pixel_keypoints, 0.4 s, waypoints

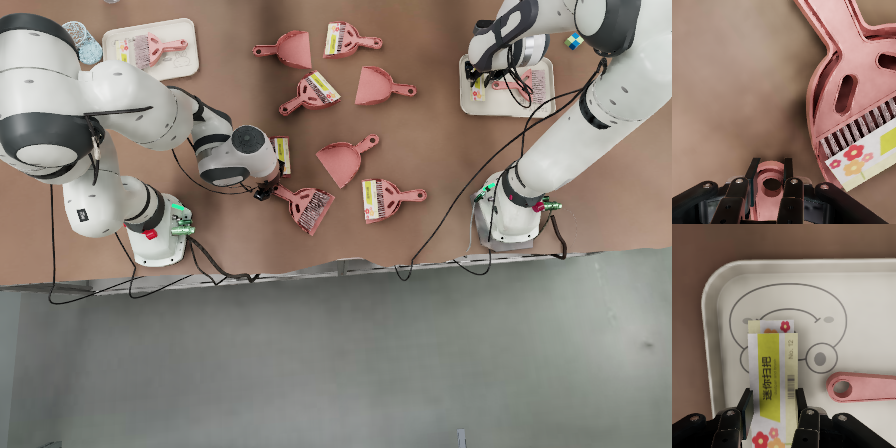R 461 -454 1258, 3 25 97, 100 5 -4, 39. L -191 -110 1198, 1 22 98, 48 -86 19, 24. Camera 1161, -1 -22 -98

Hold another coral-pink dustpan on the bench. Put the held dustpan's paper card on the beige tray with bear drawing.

R655248498631284498652285499 L431427500440443498437451502
